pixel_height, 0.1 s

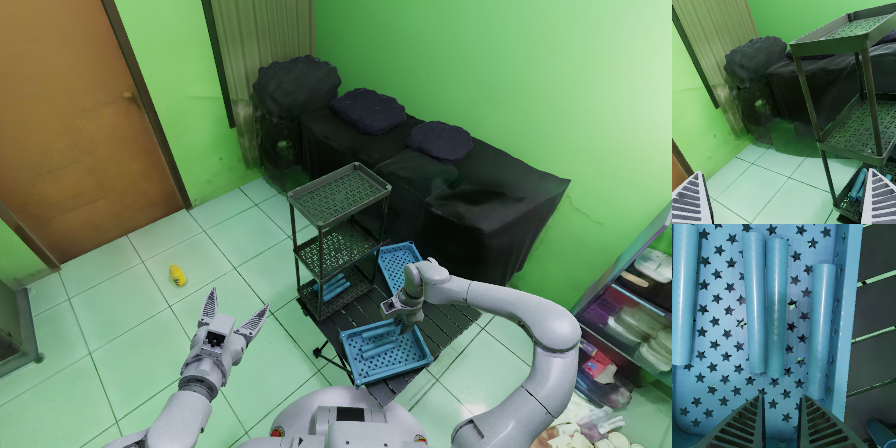R 248 1096 565, -1 100 3, -35 -3 94, 26. L -208 701 428, 6 34 94, 95 27 -16, 119. Camera 1187, 2 72 70, 100 -2 0

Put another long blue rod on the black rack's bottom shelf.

R401330090498501499502
